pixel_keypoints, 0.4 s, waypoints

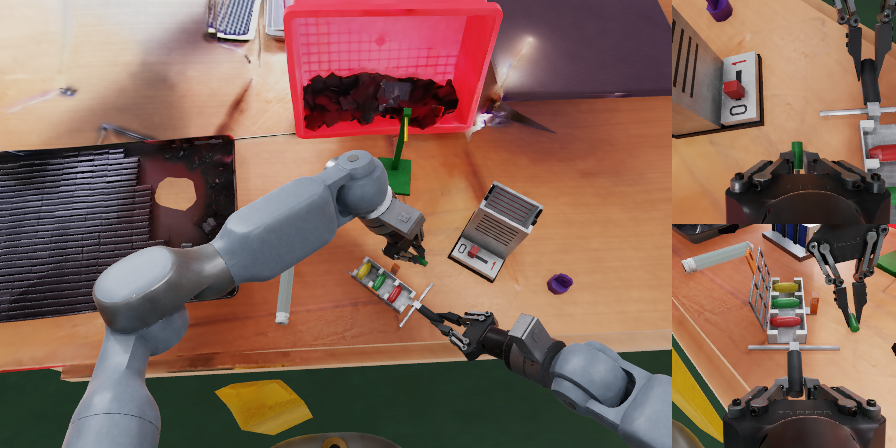R 198 187 897, -56 -11 82, 63 -70 33, 17. L 175 74 949, 47 47 75, -60 79 -12, 12. Camera 901, 1 -43 -90

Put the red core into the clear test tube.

R651671500593658497607628503 L563514500576569499591537501
